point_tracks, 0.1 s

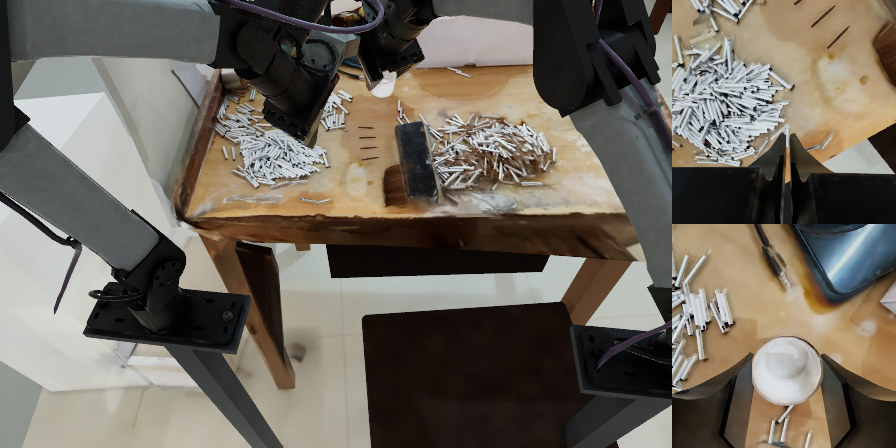R 83 -267 860, -25 5 97, 87 -43 25, 51. L -39 -129 707, 37 15 92, 78 49 -40, 3. Camera 559, -8 -61 -79
0: (407.8, 50.3, 0.744)
1: (365.0, 83.9, 0.851)
2: (397.8, 70.0, 0.868)
10: (270.3, 107.8, 0.597)
11: (316.0, 141.1, 0.703)
12: (304.5, 134.8, 0.712)

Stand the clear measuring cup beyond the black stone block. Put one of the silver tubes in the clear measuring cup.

0: (405.5, 57.4, 0.753)
1: (372.7, 86.5, 0.865)
2: (386.3, 80.7, 0.873)
10: (270.3, 107.8, 0.597)
11: (315.3, 140.8, 0.703)
12: (305.2, 135.2, 0.711)
